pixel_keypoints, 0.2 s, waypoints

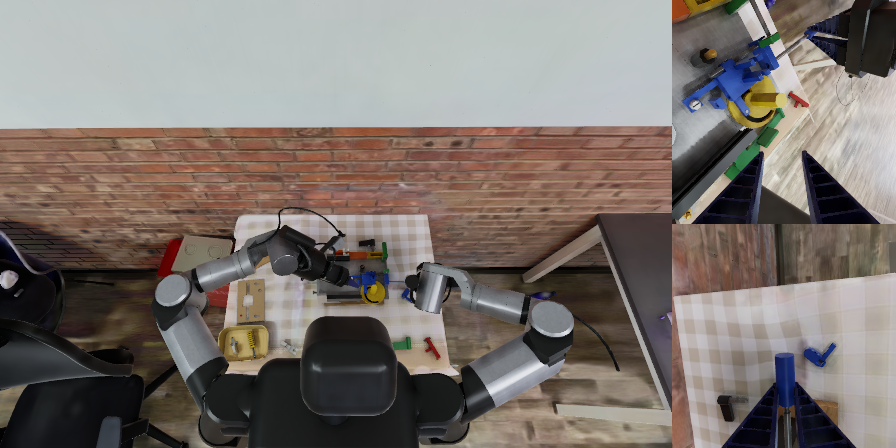R 292 195 1145, 23 11 97, -1 99 -11, 15. L 54 184 1038, 72 37 58, 61 6 -79, 33. Camera 1296, 0 -45 -89

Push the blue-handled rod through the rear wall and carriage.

R585589500585581499584592500 L489573500522593504513588497
